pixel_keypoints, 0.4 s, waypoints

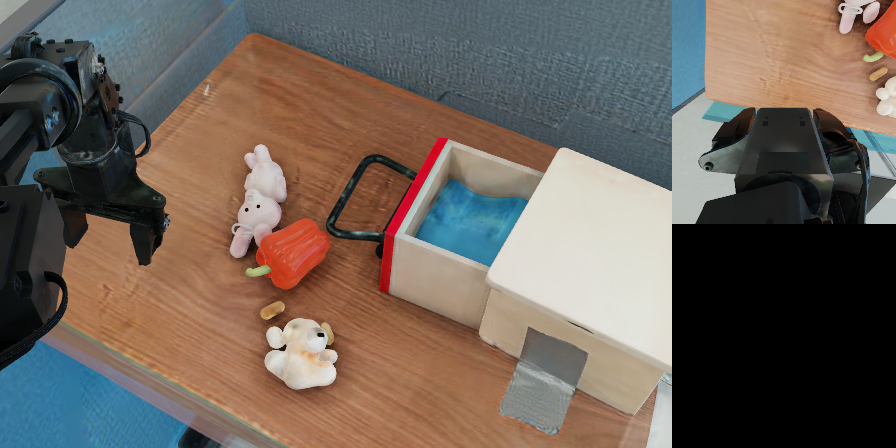R -174 9 618, -3 66 75, 96 22 -15, 56. Camera 603, 0 -59 -81

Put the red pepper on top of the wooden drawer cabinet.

R489355519435444541502534532
